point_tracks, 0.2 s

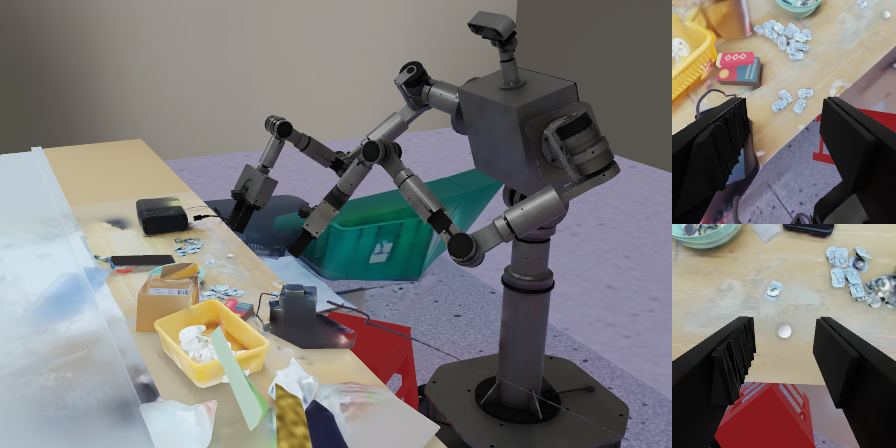R -277 2 2150, -45 89 7, -46 -30 84, 43. L -84 51 1815, -56 71 43, 26 -34 90, 52. Camera 831, 0 -94 -34
0: (255.3, 185.9, 2.141)
1: (240.2, 228.0, 2.123)
2: (232.1, 221.2, 2.176)
10: (328.5, 208.9, 1.764)
11: (304.6, 240.1, 1.847)
12: (295.2, 251.2, 1.782)

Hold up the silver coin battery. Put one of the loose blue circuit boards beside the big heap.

0: (250.6, 194.0, 2.142)
1: (235.1, 235.9, 2.123)
2: (227.2, 229.0, 2.175)
10: (315.5, 216.8, 1.806)
11: (291.5, 245.1, 1.891)
12: (280.9, 255.9, 1.827)
